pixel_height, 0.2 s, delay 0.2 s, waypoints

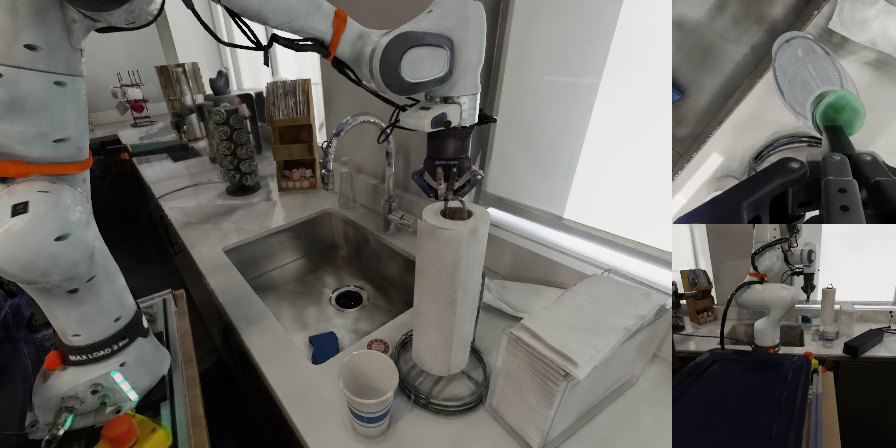R 186 314 593, 1 100 -1, 96 -1 -26, 1. Camera 550, -4 48 88, 100 8 0

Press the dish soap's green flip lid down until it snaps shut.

R442206247500498500499
